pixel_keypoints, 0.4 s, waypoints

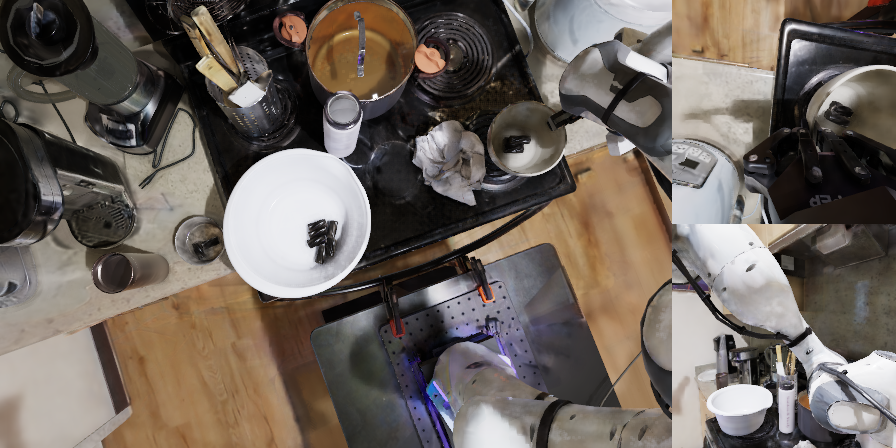R 452 -206 835, -8 12 99, -88 45 -13, 7. Camera 916, 0 -7 -100

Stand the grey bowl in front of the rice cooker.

R768308475727344478719351478
